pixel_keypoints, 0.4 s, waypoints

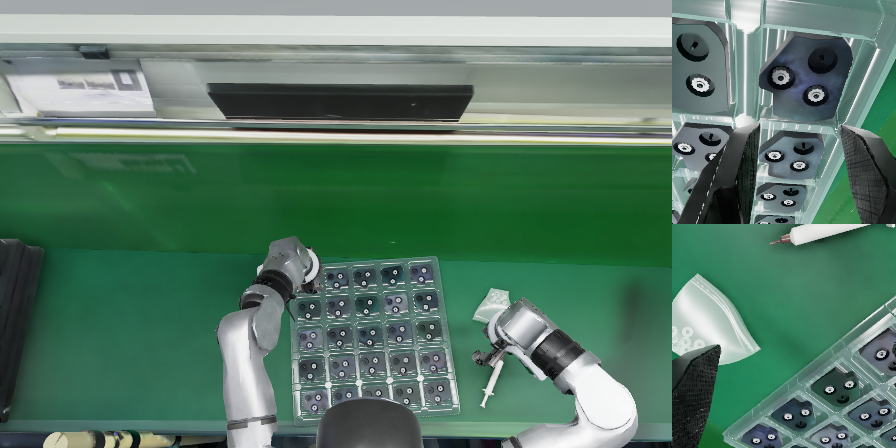R 280 208 957, 2 37 93, -68 68 -26, 82. L -42 108 1067, 24 32 91, -18 -91 37, 39. Camera 1057, -1 -37 -93

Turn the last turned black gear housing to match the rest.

R676654500674642501638708499 L436584449456578457461635451
